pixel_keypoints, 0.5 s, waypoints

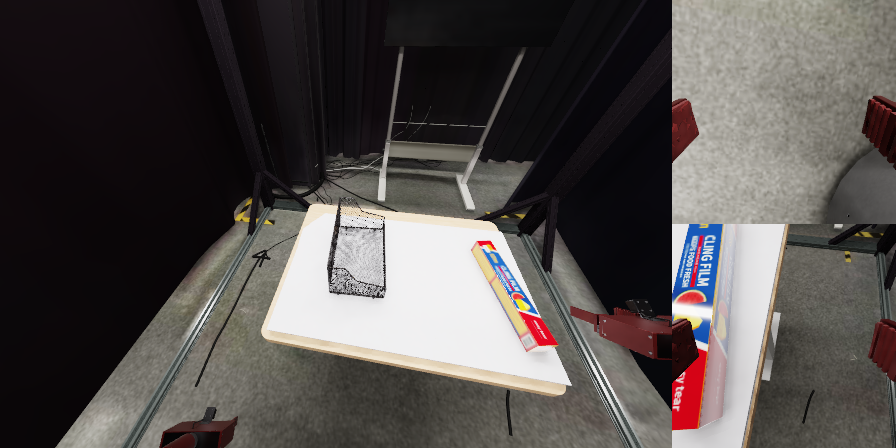R 620 210 538, 4 3 100, 100 1 -4, 92. L -378 643 742, 3 44 90, 100 -3 -2, 92. Base. Camera 673, -2 -70 -71

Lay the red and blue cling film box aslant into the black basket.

R833668501737632500786634501 L364816500 B523510509
